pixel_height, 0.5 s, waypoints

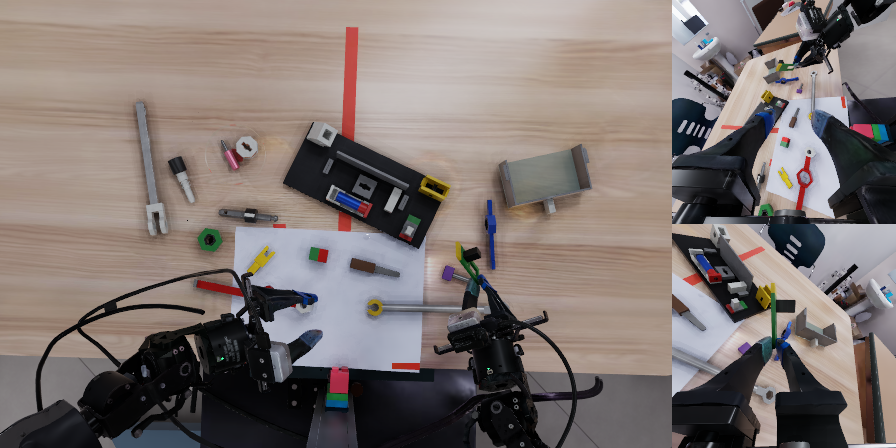R 204 1108 -3, -11 42 90, 83 -46 32, 3. L -27 1014 -50, 89 36 27, 11 39 -91, 45. Camera 1209, 0 100 7, 100 0 0

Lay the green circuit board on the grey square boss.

R448281117541453472497 L314316195500500500501
